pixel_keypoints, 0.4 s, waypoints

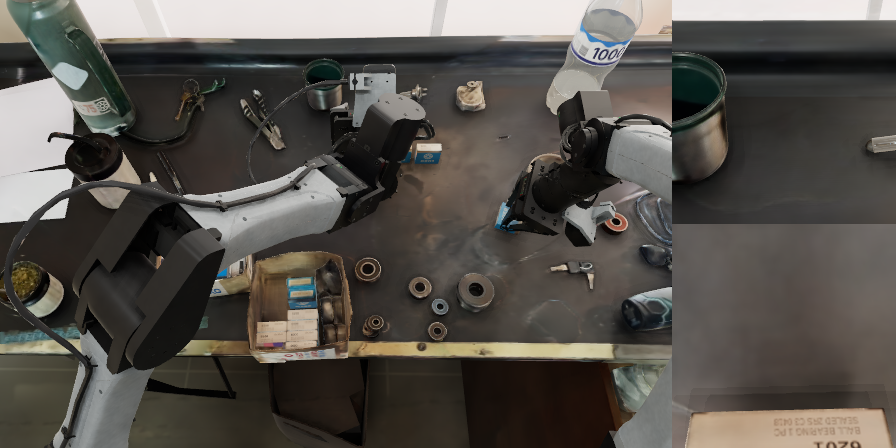R 283 -13 780, -29 33 90, -37 83 -42, 36. L 50 -175 740, 1 -66 75, 100 -2 -3, 67. Camera 708, -3 -49 -87

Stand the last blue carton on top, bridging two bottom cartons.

R726425430672449440668493445 L485377414519315431455317429
